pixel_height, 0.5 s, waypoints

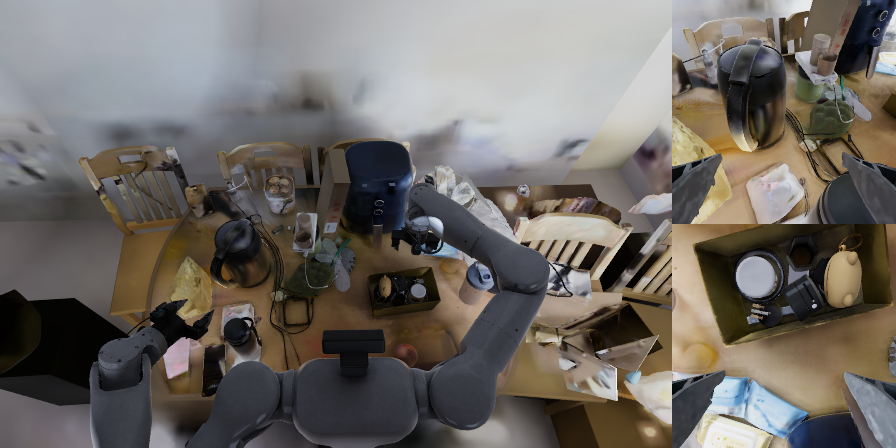R 214 1102 626, 0 100 1, -99 0 11, 81. L -388 994 395, 31 57 76, 93 -3 -36, 83. Camera 1300, -2 83 55, 100 2 0

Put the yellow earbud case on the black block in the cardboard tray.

done
